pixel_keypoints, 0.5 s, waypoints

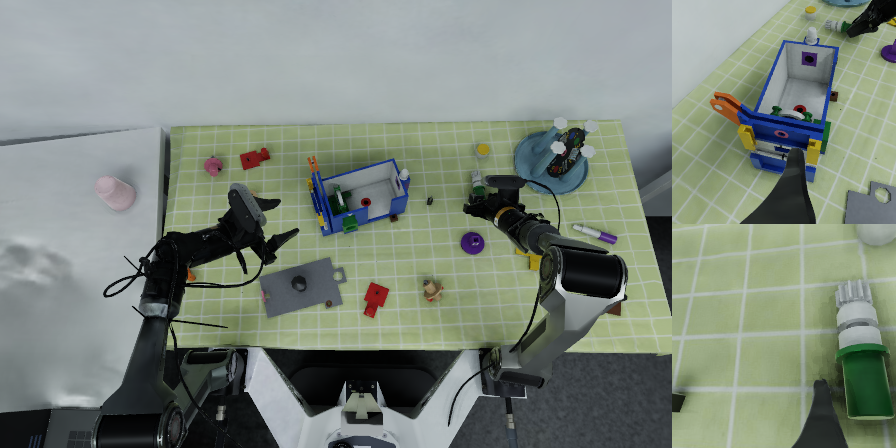R 365 -64 1037, -9 -37 93, 100 -1 10, 43. L -102 -10 802, 73 -27 63, 52 81 -27, 64. Camera 999, -6 -33 -94

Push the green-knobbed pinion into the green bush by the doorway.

R667487498640462499651462496 L392520499459521499436466501
